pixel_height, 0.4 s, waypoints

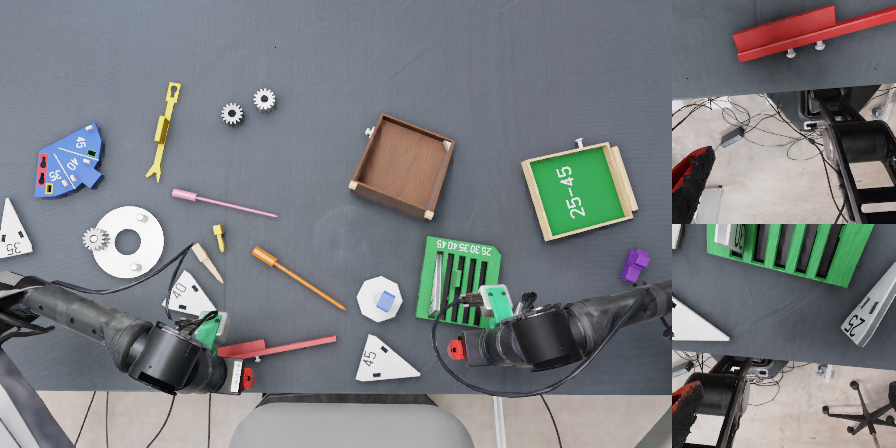R 225 845 -106, -5 99 -16, 100 6 7, 98. L -194 838 -150, 7 97 -25, 99 -9 -6, 98. Camera 995, -1 99 11, 100 1 0

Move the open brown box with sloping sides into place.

R479322146503508498500
